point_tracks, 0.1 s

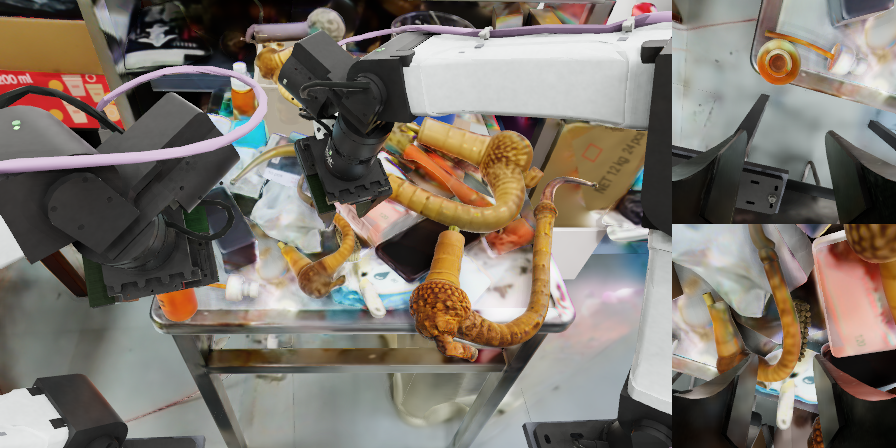R 8 -16 646, -19 32 93, 92 -26 28, 45. L -184 62 508, -19 15 97, 96 -18 22, 63. Camera 556, 3 -67 -74
0: (363.0, 175.5, 0.534)
1: (319.6, 218.3, 0.637)
2: (363.7, 206.1, 0.655)
10: (141.8, 277.6, 0.392)
11: (204.6, 274.1, 0.517)
12: (124.0, 289.9, 0.499)

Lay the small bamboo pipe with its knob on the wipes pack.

0: (362.5, 184.3, 0.553)
1: (321.2, 225.5, 0.655)
2: (363.6, 213.2, 0.673)
10: (142.0, 277.6, 0.392)
11: (204.9, 274.0, 0.517)
12: (124.0, 289.9, 0.499)
